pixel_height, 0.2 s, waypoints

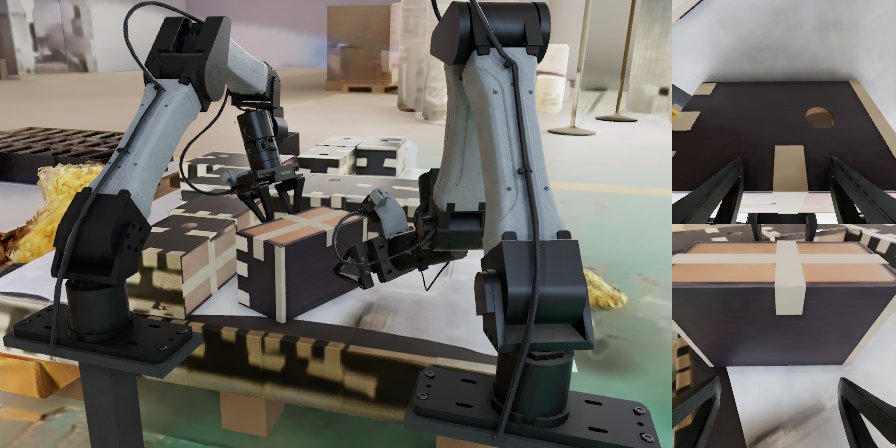R 39 337 867, -67 42 61, 67 0 74, 90. L -101 299 998, 26 94 -24, 66 1 75, 64. Camera 430, 0 30 95, 100 0 0

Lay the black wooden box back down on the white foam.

R359264092500500500501 L292210149498501498501
